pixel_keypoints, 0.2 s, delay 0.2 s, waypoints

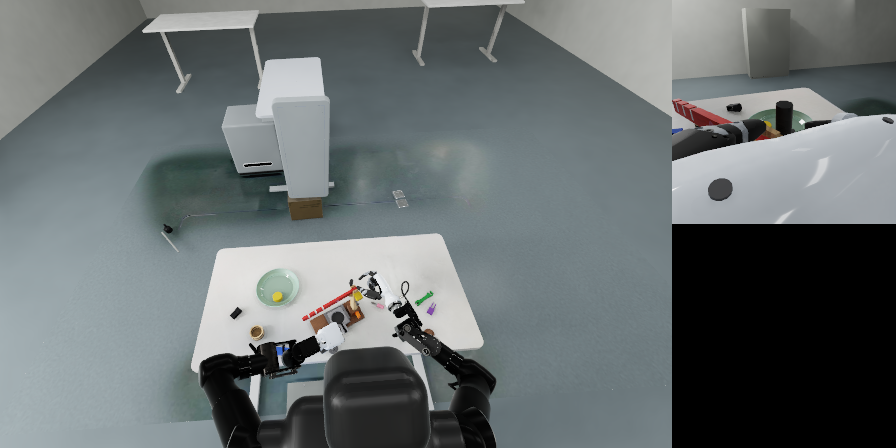R 89 230 1123, -96 -20 21, 29 -74 61, 28, tips -26 117 186, -32 169 206, -38 125 157, -59 130 148, -79 136 140. L -12 481 1144, 2 65 76, 84 -42 33, 13, tips 10 121 196, 12 169 202, 23 127 151, 45 133 146, 66 138 140. Camera 1238, -2 -65 -76

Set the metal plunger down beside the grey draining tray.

R559600493526599490530579497t500501500i500499500l500500500 L496666513499680510495684514t500500500i500500500
